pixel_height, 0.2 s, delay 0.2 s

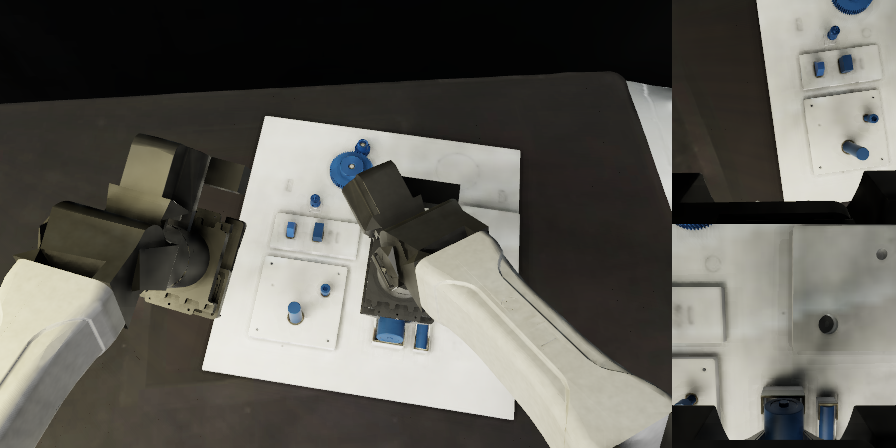R 76 690 200, 3 97 24, 99 0 -16, 29. L -146 616 198, 10 93 35, 96 0 -28, 40. Camera 735, 1 91 42, 100 -1 0

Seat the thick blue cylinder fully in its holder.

R393312060510501499494 L198298118500500500501
